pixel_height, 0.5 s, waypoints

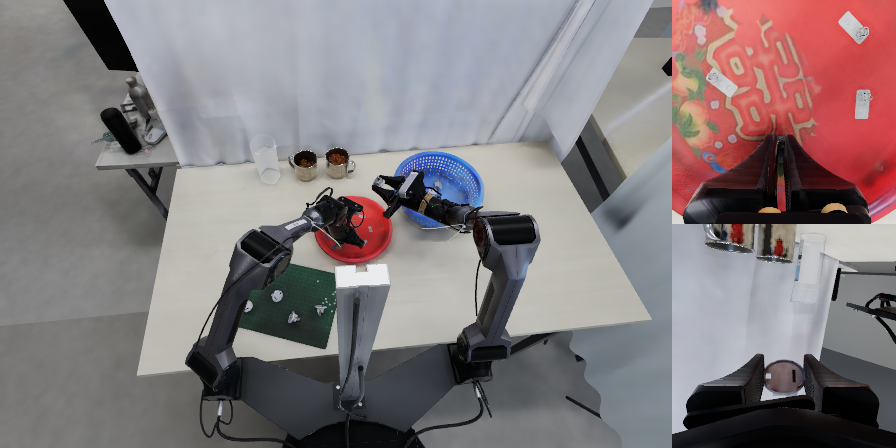R 122 773 619, -80 13 59, -58 11 -81, 33. L 20 951 543, 13 97 18, 81 0 -58, 8. Camera 972, 0 85 53, 100 0 0

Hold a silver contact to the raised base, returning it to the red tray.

R378185196500500500467 L338226084499500487492
